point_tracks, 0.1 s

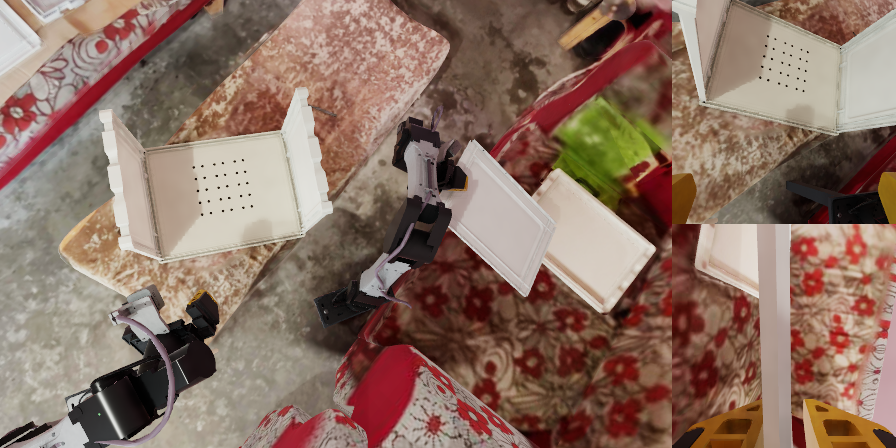R 308 -90 1169, 85 36 38, 45 -14 -88, 15. L -282 145 841, -6 -58 81, 91 -36 -19, 93. Camera 1249, 20 -16 -97
0: (422.8, 167.9, 1.123)
1: (456.0, 189.0, 1.184)
2: (465.7, 186.1, 1.153)
10: (161.4, 360.6, 0.744)
11: (204.7, 294.9, 0.830)
12: (151.2, 315.8, 0.852)

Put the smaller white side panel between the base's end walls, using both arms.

0: (413.1, 163.9, 1.068)
1: (454.0, 176.8, 1.121)
2: (459.3, 173.5, 1.104)
10: (161.5, 360.5, 0.744)
11: (205.1, 294.7, 0.830)
12: (150.8, 315.9, 0.852)
